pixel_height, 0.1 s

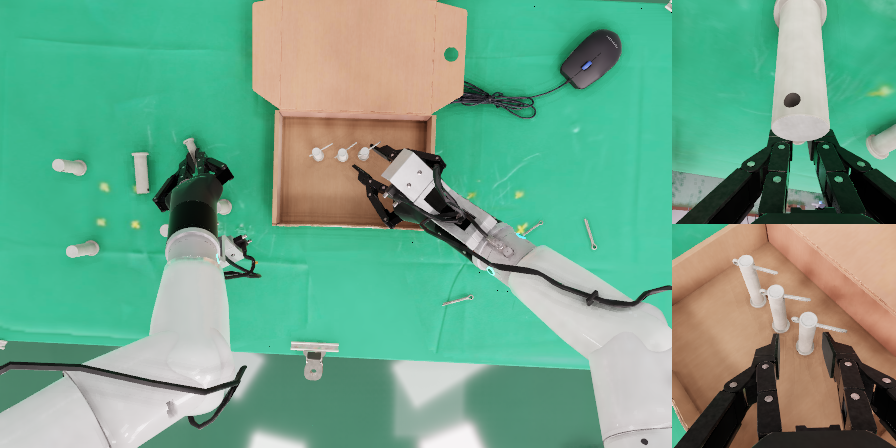R 37 832 65, -57 67 47, 65 2 76, 36. L -235 853 71, -21 83 51, -91 3 -42, 13. Camera 871, -1 100 -4, 100 1 0

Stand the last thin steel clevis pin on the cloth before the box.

R382169047498492498501 L186151040496494490487
